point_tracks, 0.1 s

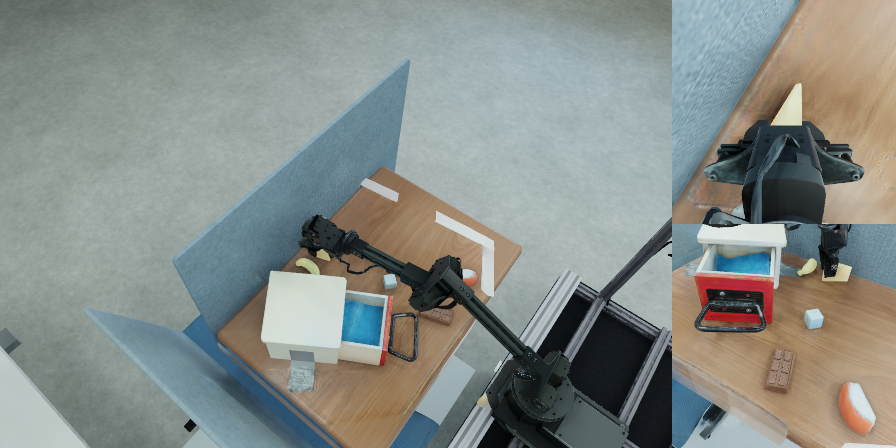R -29 61 1108, 4 35 94, 100 7 -7, 31. Camera 967, 0 -57 -82
0: (319.5, 233.2, 0.996)
1: (311.8, 250.2, 1.110)
2: (334.5, 252.0, 1.106)

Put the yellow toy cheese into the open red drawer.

0: (321.2, 230.1, 0.982)
1: (313.6, 248.5, 1.095)
2: (334.1, 248.4, 1.094)
